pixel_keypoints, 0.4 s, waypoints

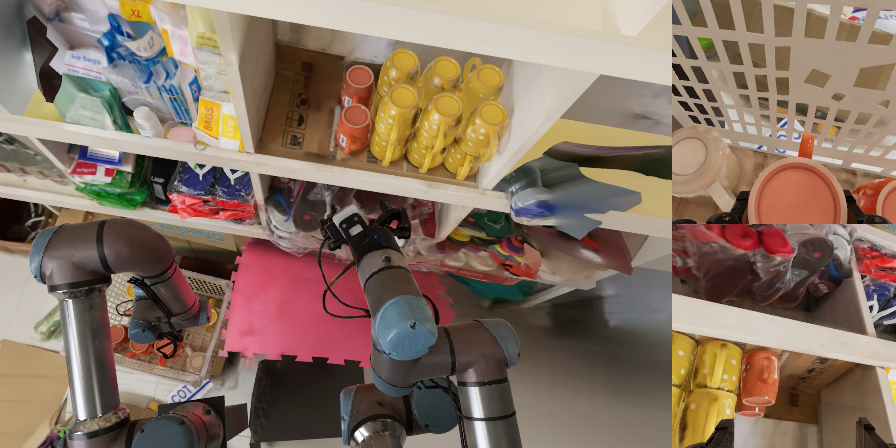R 38 -36 816, -18 -59 79, -98 14 -12, 87. L -574 407 1488, -7 75 66, -100 -6 -4, 65. Camera 937, 6 -34 -94

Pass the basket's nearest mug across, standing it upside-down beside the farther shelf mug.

R537532500549465500492477500 L309630381311667388327667387
